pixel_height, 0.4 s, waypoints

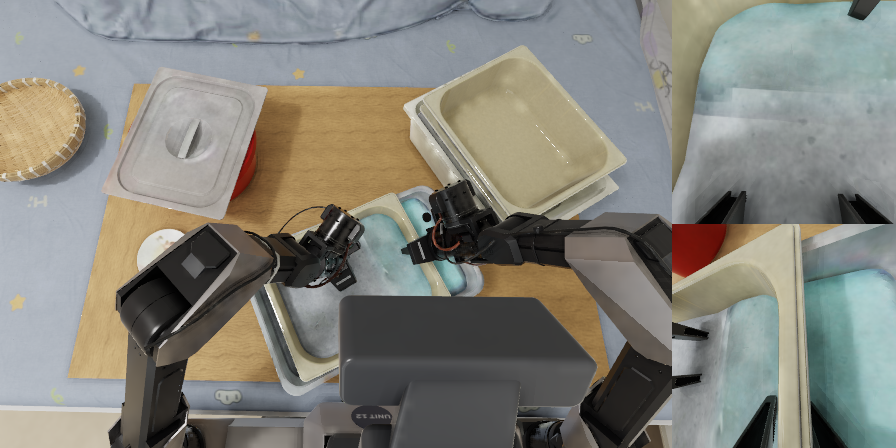R 153 677 148, -44 89 8, 84 38 39, 16. L 19 712 132, 32 93 18, 49 0 -87, 45. Camera 763, 0 96 29, 100 0 0

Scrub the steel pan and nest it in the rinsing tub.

R410249086500500500484 L325270035499500500483
